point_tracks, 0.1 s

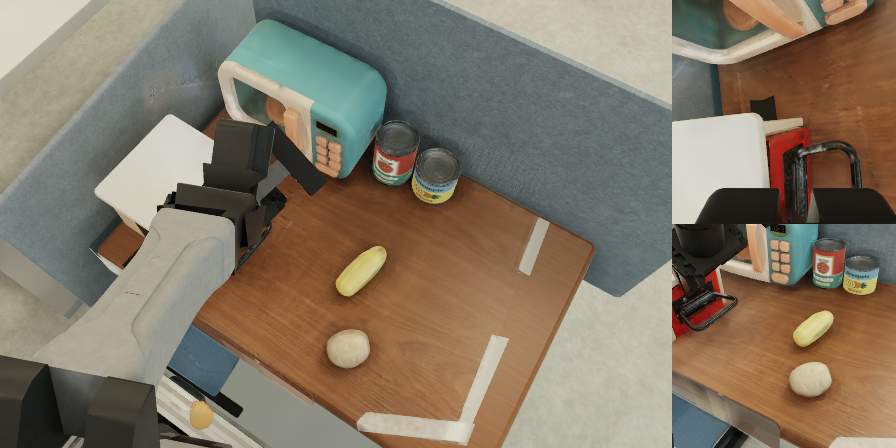R -159 3 747, -14 -11 98, 67 72 18, 1. Camera 747, 0 -44 -90
0: (205.8, 238.5, 0.629)
1: (207.7, 220.3, 0.746)
2: (218.9, 231.9, 0.749)

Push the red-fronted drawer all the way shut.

0: (217.4, 237.6, 0.621)
1: (206.2, 204.7, 0.733)
2: (240.1, 239.3, 0.745)
